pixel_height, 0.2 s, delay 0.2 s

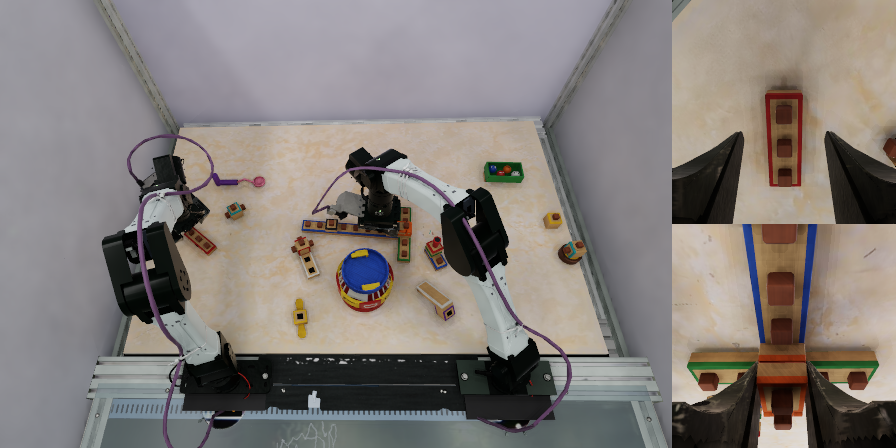R 110 923 516, 0 100 -1, 11 1 99, 31. L -415 903 518, -38 87 31, 64 1 77, 61. Camera 959, -3 87 50, 100 4 0

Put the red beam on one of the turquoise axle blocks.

R389234013498501494486 L188227056500500500501
